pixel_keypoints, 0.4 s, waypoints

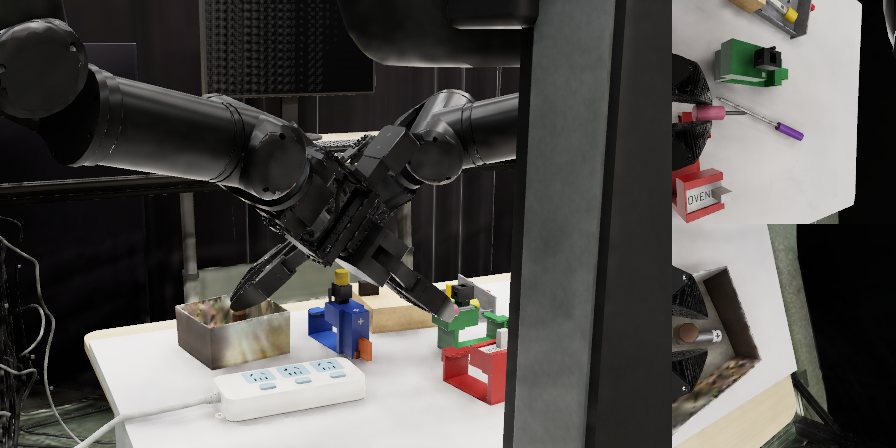R -127 99 1089, -76 65 5, -12 -22 97, 25. L 128 106 1007, 68 55 49, 47 19 -86, 12. Camera 400, 0 -98 -21

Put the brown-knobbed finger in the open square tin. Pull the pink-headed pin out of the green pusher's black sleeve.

R478516499409613497409597501 L541553500610635505601628495
